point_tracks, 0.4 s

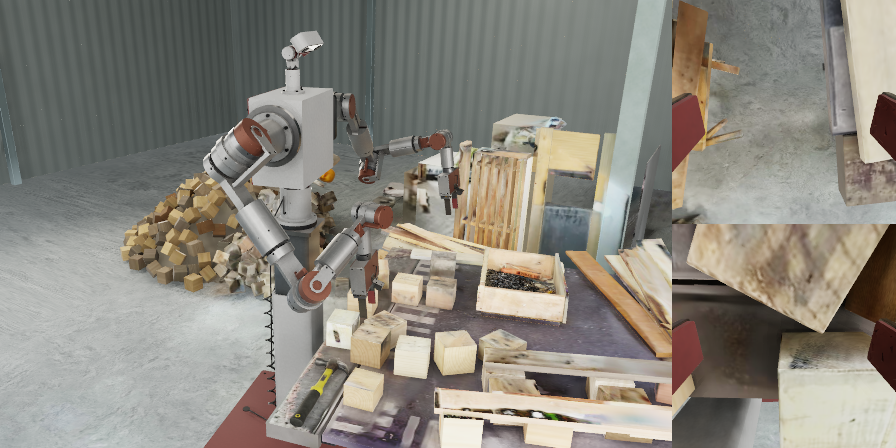R 95 248 1787, 9 95 31, -32 32 -89, 84. L 479 -64 2451, 14 95 26, -46 30 -83, 84. Base. Head 0 57. Camera 950, 0 -94 -34
0: (364.8, 269.7, 1.749)
1: (372.2, 298.8, 1.833)
2: (362.9, 314.3, 1.741)
10: (449.2, 180.4, 2.419)
11: (448.1, 212.2, 2.407)
12: (455.6, 205.2, 2.494)
base: (0.000, 0.000, 0.000)
head: (-0.001, 0.999)

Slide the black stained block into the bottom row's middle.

0: (364.7, 272.3, 1.755)
1: (372.1, 301.2, 1.839)
2: (362.8, 316.8, 1.746)
10: (449.2, 180.3, 2.419)
11: (448.1, 212.1, 2.407)
12: (455.6, 205.1, 2.494)
